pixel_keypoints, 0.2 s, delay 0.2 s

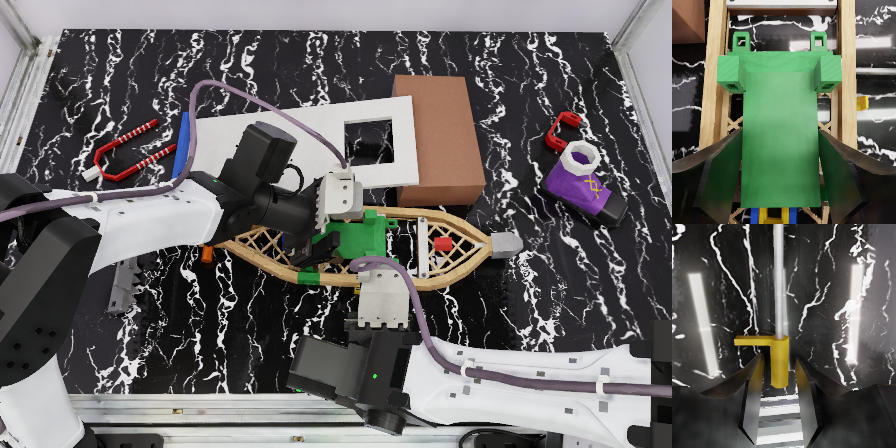R 58 192 693, 8 -8 99, 100 0 -8, 25. L 3 22 754, 82 26 51, -2 91 -42, 58. Camera 724, 1 -45 -89

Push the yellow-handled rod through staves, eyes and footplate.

R541760500529704499553705501 L432490500501551504502493496
